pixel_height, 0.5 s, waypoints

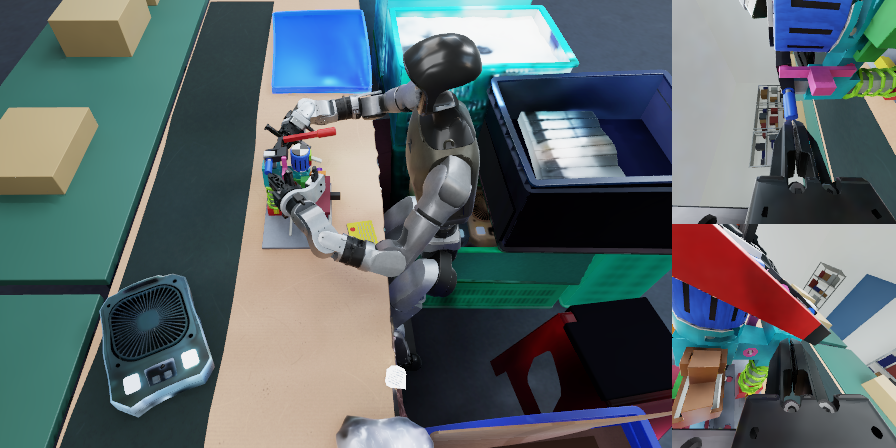R -148 768 805, -41 9 -91, -81 -49 31, 0. L -142 736 709, -57 9 82, 5 100 -7, 0. Camera 948, 0 79 61, 100 0 0

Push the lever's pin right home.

R277161178500498500500 L275173212499502500500
